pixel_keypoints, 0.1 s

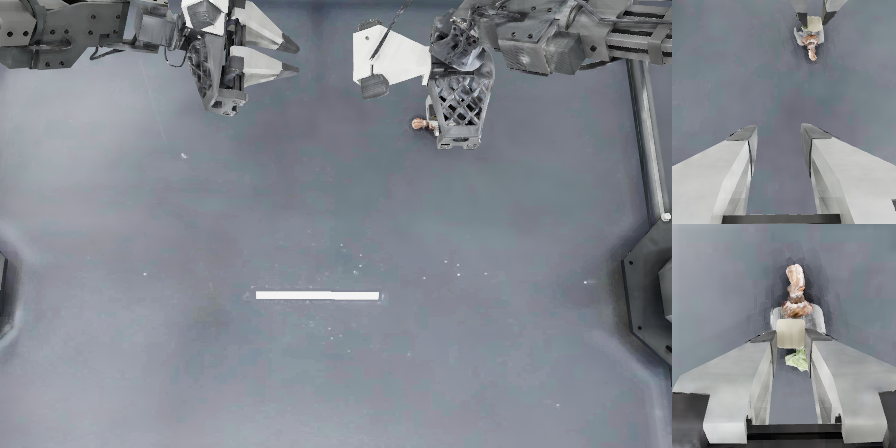R 132 -136 846, -2 30 95, -2 -95 30, 15. L -57 -190 788, 89 11 44, 1 96 -27, 24. Camera 810, 2 -28 -96

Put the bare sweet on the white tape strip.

R587295439571384449570350448 L350221500451280501451234499
